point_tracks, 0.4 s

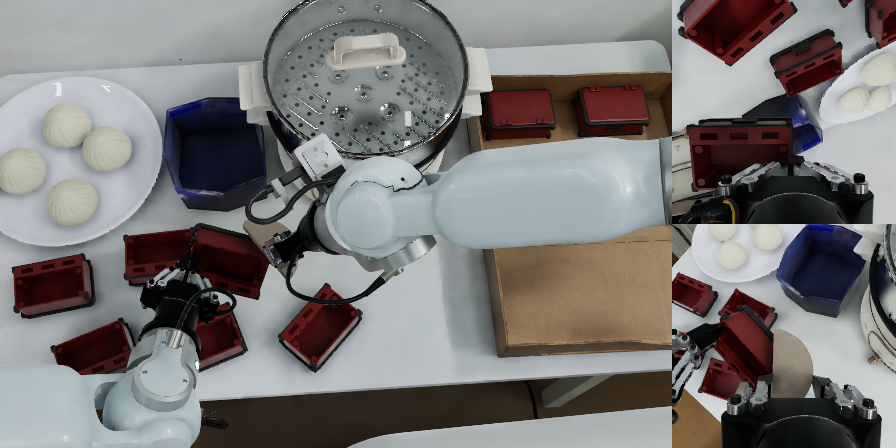R -70 29 965, -39 17 91, 77 -48 42, 45. L -192 37 980, -3 -55 83, -94 -26 -20, 3. Camera 1094, 0 -39 -92
0: (315.9, 232.2, 0.856)
1: (262.4, 258.7, 0.951)
2: (302.4, 234.4, 0.978)
10: (177.9, 310.5, 0.880)
11: (183.3, 249.5, 0.978)
12: (200.0, 253.9, 0.982)

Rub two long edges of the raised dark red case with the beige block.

0: (313.3, 239.0, 0.864)
1: (274.8, 256.3, 0.969)
2: (287.0, 248.7, 0.977)
10: (178.1, 310.5, 0.880)
11: (184.2, 249.8, 0.978)
12: (199.0, 253.6, 0.982)
